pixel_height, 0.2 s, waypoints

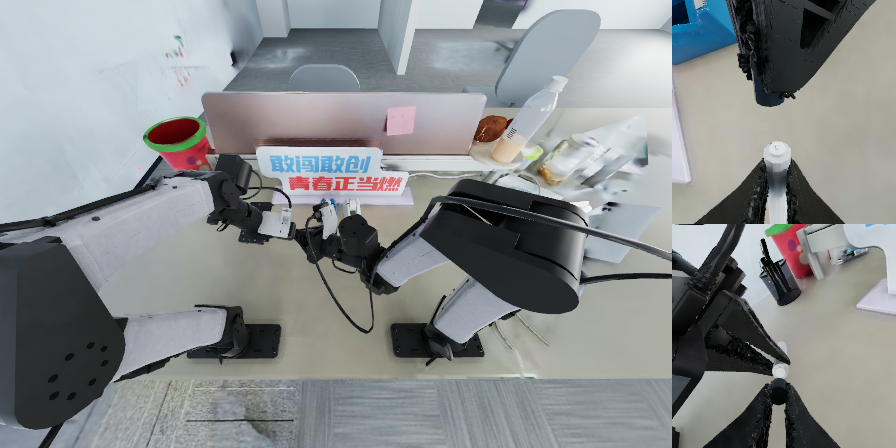R -99 455 291, -87 21 45, 49 51 71, 11. L -162 478 309, 32 92 23, -15 29 -94, 14. Camera 567, 0 81 58, 100 0 0

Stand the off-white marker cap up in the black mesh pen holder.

R297234111500501500489 L276232090501500500486
